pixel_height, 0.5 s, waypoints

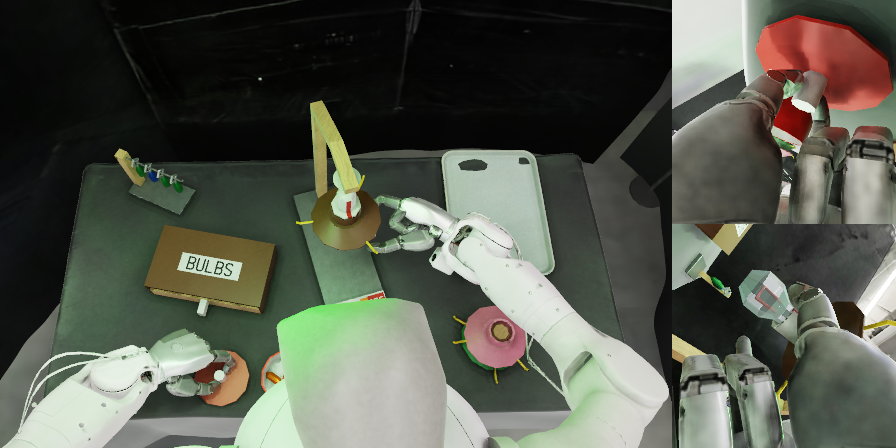R 70 999 418, -92 34 -21, 22 0 -98, 61, tips -55 -60 201, -53 -132 200, -26 -78 97, -6 -80 91, 13 -86 81. L -226 1142 161, 38 91 -19, 45 0 89, 17, tips -42 84 192, -43 110 193, -25 79 97, -4 81 92, 15 86 82. Camera 1169, 0 92 40, 100 0 0

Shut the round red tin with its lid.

R370231169500500500502t500499500i500500500l500500500 L216374080500500500492l500500500
